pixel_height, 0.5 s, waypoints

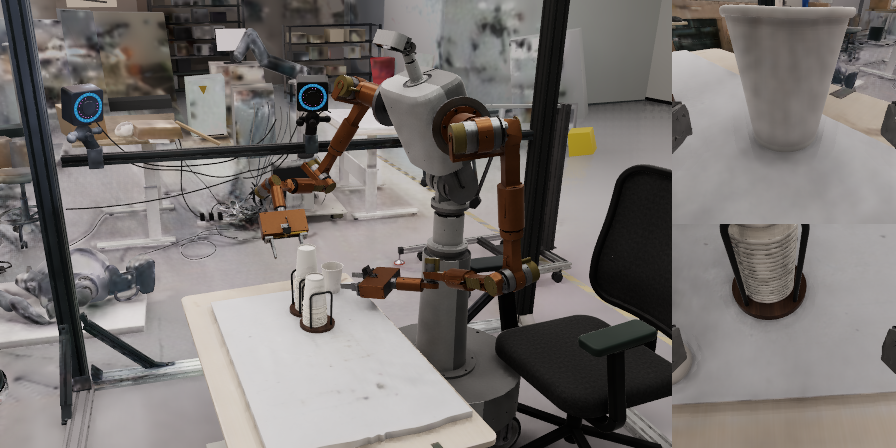R -156 815 1952, 21 67 -71, -96 0 -28, 84. L 47 904 1930, -90 13 42, 42 -1 91, 83. Camera 976, 0 34 94, 100 0 0

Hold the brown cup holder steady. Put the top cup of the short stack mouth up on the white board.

R289253161500500500500 L356275095500500500501
